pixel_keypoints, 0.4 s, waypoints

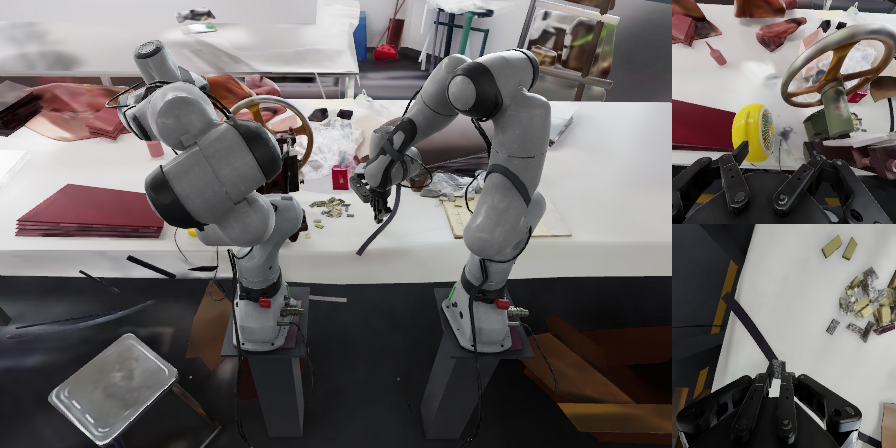R 152 -19 1416, 1 75 66, -39 -60 70, 15. L -412 -258 1200, 3 38 93, 100 -3 -2, 88. Camera 966, 0 -75 -66

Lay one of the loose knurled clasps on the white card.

R594445499589488503589483496
